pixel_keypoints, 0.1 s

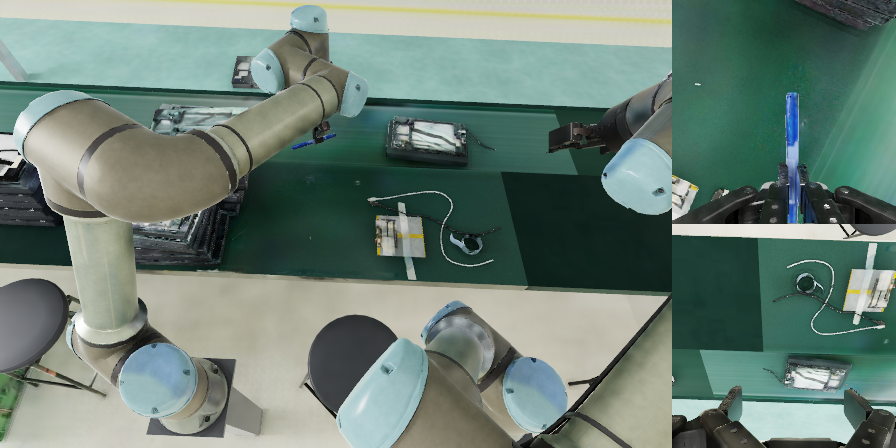R 429 -137 686, 1 4 100, -100 -1 1, 88. L -48 -231 1015, 1 56 83, -39 -76 52, 9. Camera 927, 2 -52 -85

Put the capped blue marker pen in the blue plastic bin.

L449292452454350454458357458
